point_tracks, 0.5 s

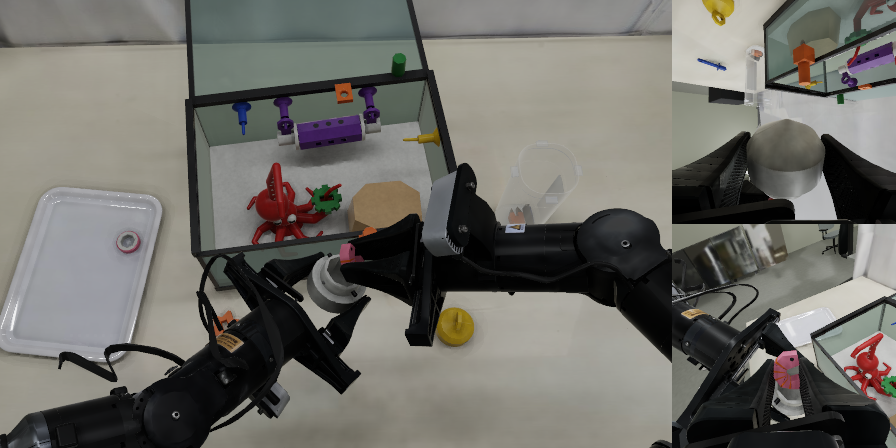R 23 34 576, -92 4 40, 23 -76 61, 20. L -2 64 628, 62 -41 67, -71 -67 24, 58. Camera 852, -1 -40 -92
0: (490.2, 257.6, 0.528)
1: (355.8, 277.6, 0.564)
2: (364.4, 244.1, 0.588)
10: (250.8, 351.5, 0.548)
11: (307.7, 260.8, 0.637)
12: (361.3, 313.4, 0.619)

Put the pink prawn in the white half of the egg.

0: (485.5, 257.1, 0.537)
1: (356.0, 269.2, 0.579)
2: (360.4, 252.9, 0.592)
10: (250.7, 351.6, 0.548)
11: (321.6, 274.5, 0.632)
12: (346.8, 299.3, 0.624)
